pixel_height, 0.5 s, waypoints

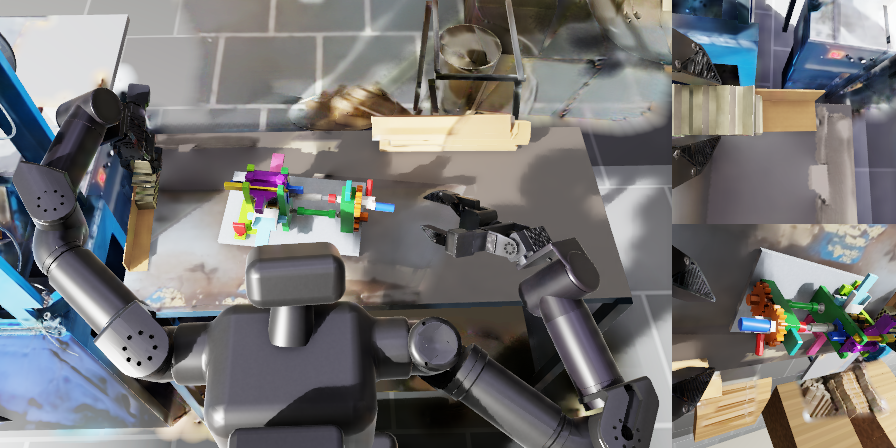R 194 1052 671, -59 52 62, 7 -73 68, 59. L -490 1181 889, -21 95 25, 98 20 5, 45. Camera 1276, 0 85 52, 100 0 0

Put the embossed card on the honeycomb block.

R428213224500500500501 L145172075500500500487
